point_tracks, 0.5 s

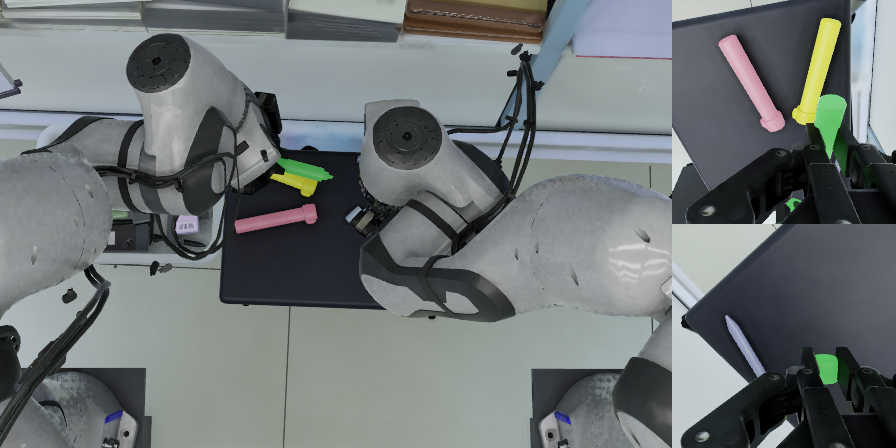R 69 -25 1369, -1 18 98, -67 73 -14, 21. L -79 -82 1346, 29 22 93, 22 -96 16, 17. Camera 1145, -1 -19 -98
0: (394.2, 185.4, 1.251)
1: (399.1, 193.7, 1.372)
2: (378.2, 216.5, 1.366)
10: (240.6, 132.3, 1.234)
11: (278.4, 147.3, 1.349)
12: (271.8, 174.3, 1.343)

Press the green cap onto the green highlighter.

0: (384.9, 161.3, 1.252)
1: (373.6, 173.2, 1.372)
2: (368.2, 187.3, 1.369)
10: (250.0, 117.5, 1.234)
11: (280.9, 140.8, 1.349)
12: (277.7, 155.6, 1.346)
